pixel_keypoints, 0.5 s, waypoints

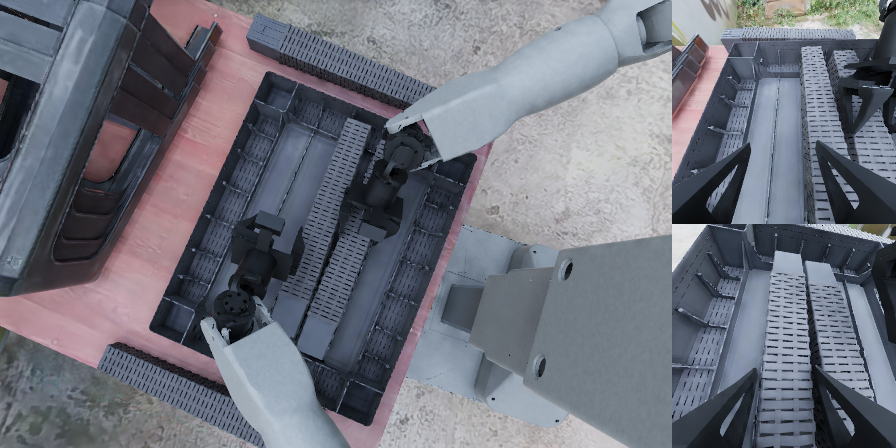R 44 19 897, -33 71 62, -93 -35 -9, 66. L -104 3 854, 24 -65 73, 94 35 0, 78. Camera 967, -1 -11 -99

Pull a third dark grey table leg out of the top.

R541466494538549494494524493 L419574500469518500417488500
